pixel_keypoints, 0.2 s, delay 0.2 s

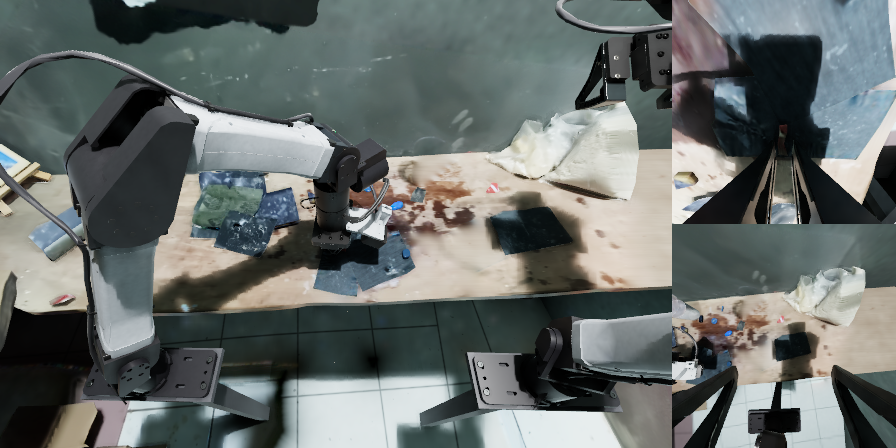R 366 -158 392, 5 10 99, 100 2 -5, 98. L -4 43 631, 2 59 81, -11 81 -58, 20. Camera 559, -3 -58 -81

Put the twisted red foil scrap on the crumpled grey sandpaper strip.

R884211500 L490460465490538462493502480
